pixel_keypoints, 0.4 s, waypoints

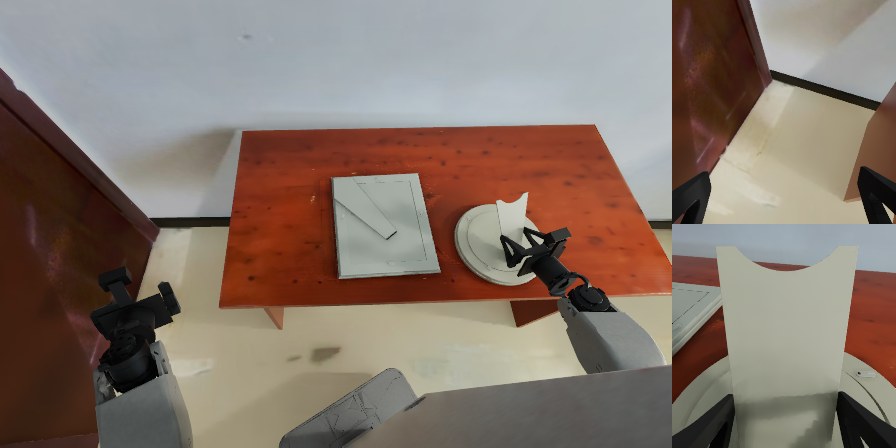R 448 30 829, -32 -67 67, 95 -26 19, 63. L -402 148 682, -43 -31 85, 88 -33 33, 89. Base. Head -30 63. Camera 823, 1 -48 -88

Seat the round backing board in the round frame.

R713568501669519508683513499 L301657500334592500277623500 B500500500
